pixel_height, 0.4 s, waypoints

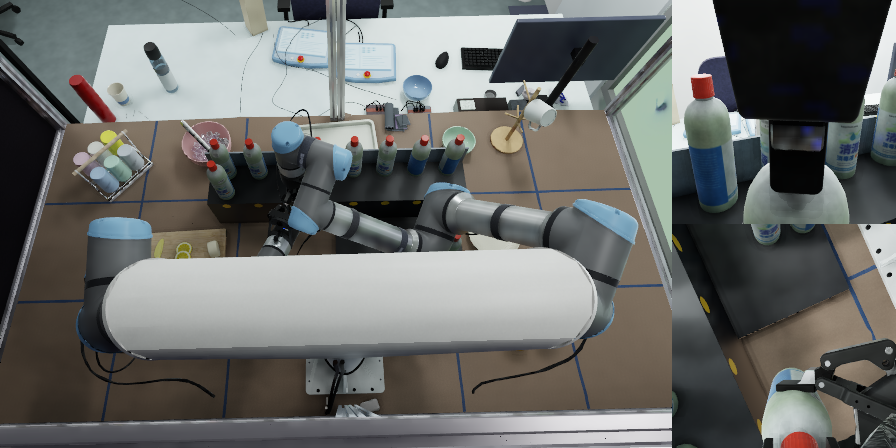R -126 1114 560, -1 100 0, -40 0 -92, 38. L -124 1184 565, 31 35 89, 94 0 -33, 57. Camera 1496, -1 92 39, 100 1 0

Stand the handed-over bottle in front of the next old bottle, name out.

R299194399500500500519 L301204312500500500460
